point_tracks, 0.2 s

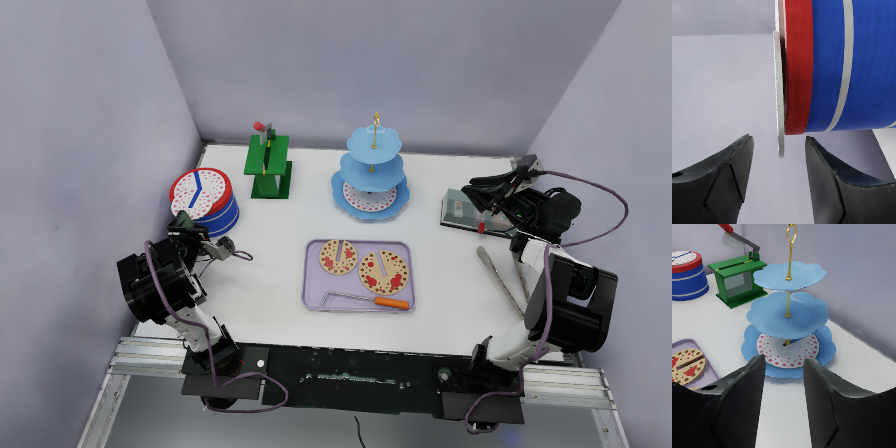R 326 -95 854, -75 -61 26, 66 -62 44, 31. L -402 -13 951, 7 -77 63, -2 63 78, 43. Camera 921, 1 -56 -83
0: (514.2, 214.6, 0.823)
1: (465.5, 190.7, 0.843)
2: (475.9, 178.7, 0.865)
10: (170.4, 256.4, 0.876)
11: (190.4, 226.6, 0.975)
12: (183.1, 211.7, 0.927)

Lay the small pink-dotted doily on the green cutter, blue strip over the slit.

0: (514.2, 214.7, 0.823)
1: (465.4, 190.8, 0.843)
2: (475.9, 178.7, 0.865)
10: (169.2, 255.1, 0.875)
11: (188.3, 224.8, 0.973)
12: (180.8, 210.2, 0.924)
